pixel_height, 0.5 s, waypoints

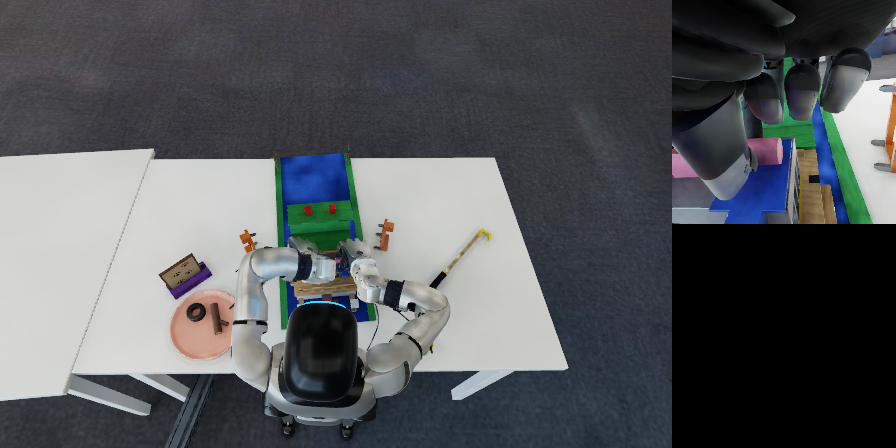R 34 1009 494, -29 96 1, 8 4 -100, 14, tips -9 -85 122, -12 -111 122, -1 -83 78, 13 -85 73, 29 -88 66. L -72 1004 482, -6 100 -1, -11 1 99, 15, tips 22 77 131, 19 105 130, 19 80 82, 32 83 74, 44 86 63. Camera 1119, 2 86 51, 100 -2 0

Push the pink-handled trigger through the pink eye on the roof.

R337260110499501500486t500500500i500500500 L301262115501499501485t500500500i500499500
